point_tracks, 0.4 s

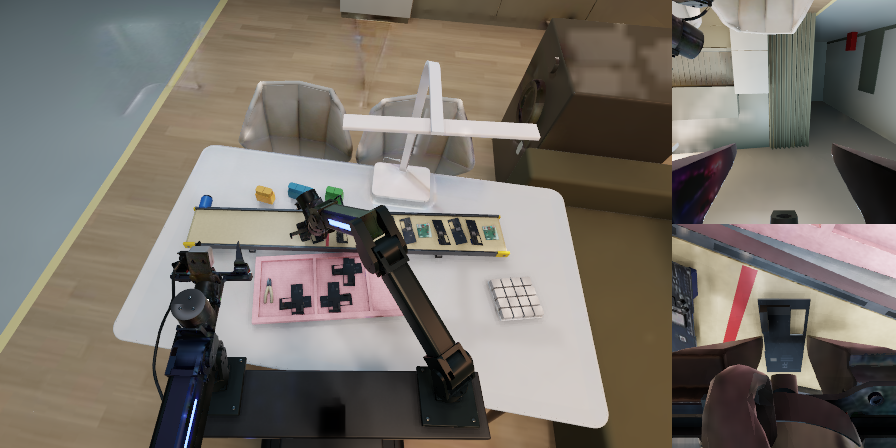R -69 25 1196, -13 19 97, -94 30 -18, 36. L -265 50 823, 0 -81 58, -100 0 0, 84. Camera 1073, 0 -55 -84
0: (318.1, 224.9, 1.080)
1: (323.1, 229.2, 1.202)
2: (306.9, 234.3, 1.191)
10: (207.6, 295.5, 0.753)
11: (195.6, 246.2, 0.823)
12: (241.7, 246.2, 0.822)

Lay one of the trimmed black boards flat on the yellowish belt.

0: (316.8, 223.7, 1.081)
1: (319.0, 227.6, 1.202)
2: (307.0, 231.3, 1.194)
